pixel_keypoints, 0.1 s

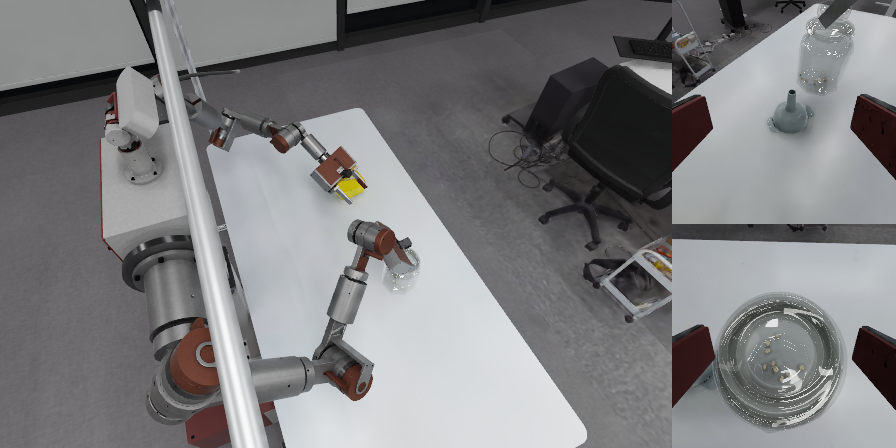R 223 102 1176, 56 28 78, 38 75 -54, 84. L 72 -109 1292, 69 72 10, -60 64 -48, 84. Camera 1180, 0 -59 -81

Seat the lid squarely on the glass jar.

R552530481562525481577561485 L497417499513467502528443498
